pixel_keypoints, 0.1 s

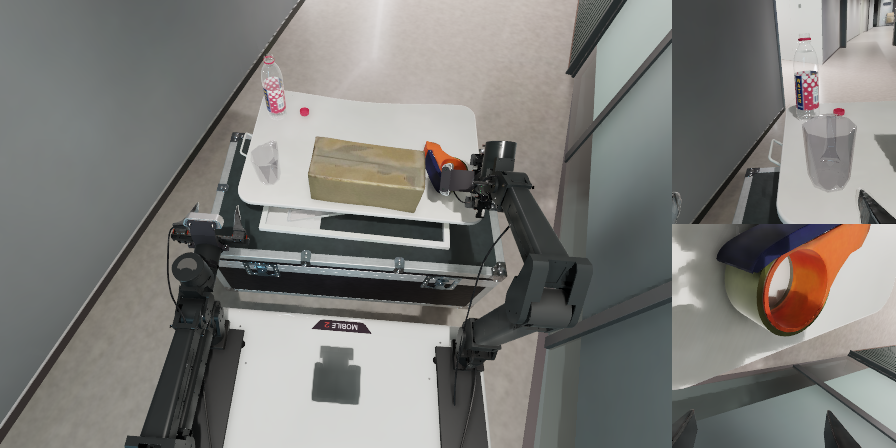R 358 -111 973, 11 -15 98, 7 -98 -16, 59. L -279 -33 890, 5 -89 45, 100 8 5, 88. Camera 935, 1 -48 -88

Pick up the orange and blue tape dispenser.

R648418523640450512632411530
